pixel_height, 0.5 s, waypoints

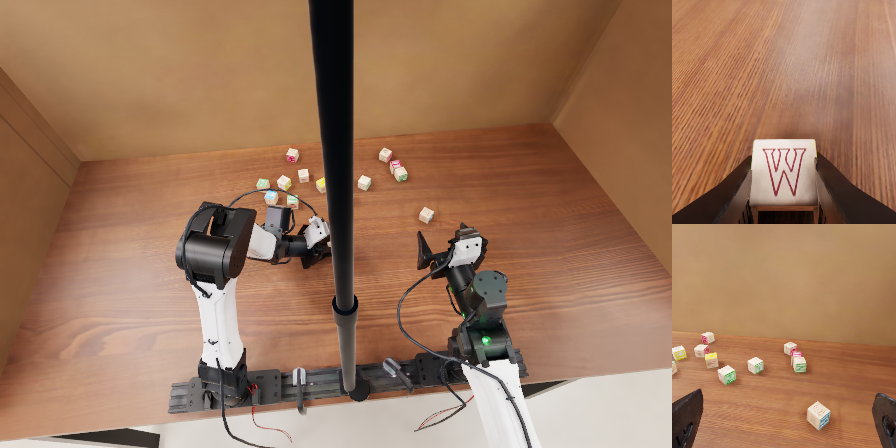R 210 691 431, -21 -1 98, 98 -1 21, 95. L -34 883 507, 83 50 24, 28 -1 -96, 30. Camera 901, -2 83 55, 100 3 0

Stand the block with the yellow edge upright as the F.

R442233210 L326237067464457511487
